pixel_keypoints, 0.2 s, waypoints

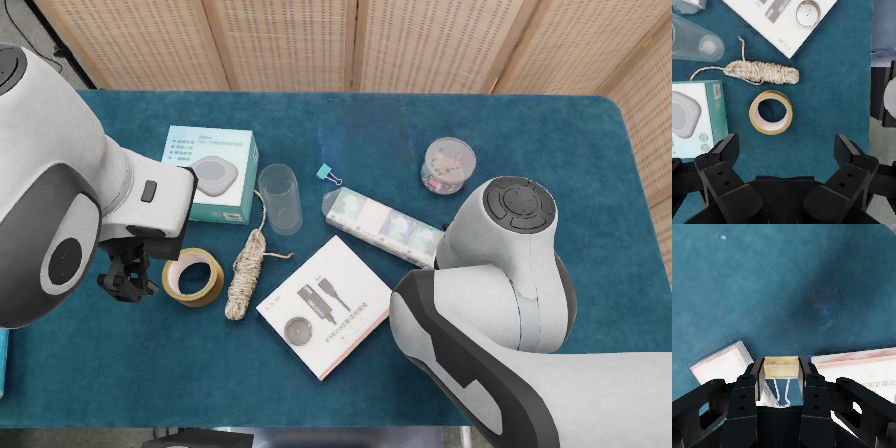R 177 104 726, 0 38 93, -80 55 -23, 29. L -228 38 561, -2 39 92, -10 92 -39, 85. Camera 835, 2 -36 -93

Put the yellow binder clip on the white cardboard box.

R572575526565596519556608527
